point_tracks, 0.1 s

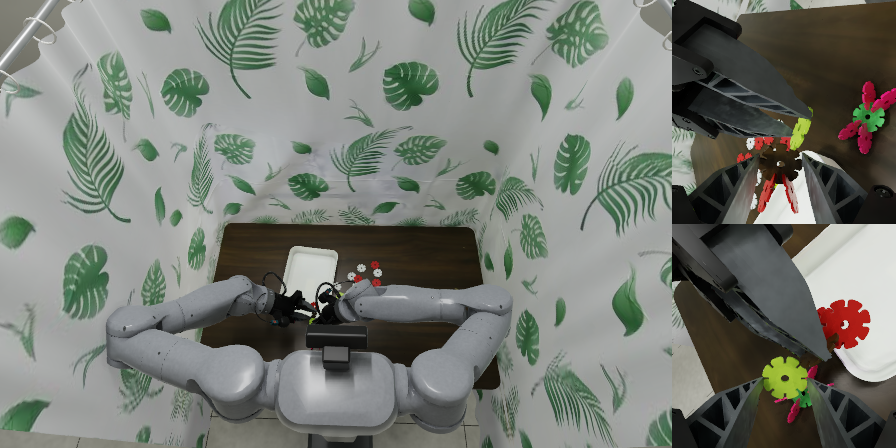R -63 310 1220, -57 42 71, 60 -38 70, 30. L -77 283 1239, 82 31 49, -54 73 43, 31. Camera 1320, -1 -52 -85
0: (337.6, 313.0, 1.134)
1: (310.7, 327.2, 1.202)
2: (320.9, 318.3, 1.237)
10: (278.5, 304.6, 1.181)
11: (307.9, 317.6, 1.250)
12: (315.9, 307.6, 1.228)

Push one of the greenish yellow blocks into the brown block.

0: (337.9, 310.6, 1.137)
1: (311.7, 323.7, 1.208)
2: (320.7, 315.9, 1.239)
10: (278.7, 304.9, 1.180)
11: (308.6, 317.5, 1.248)
12: (315.7, 308.8, 1.229)
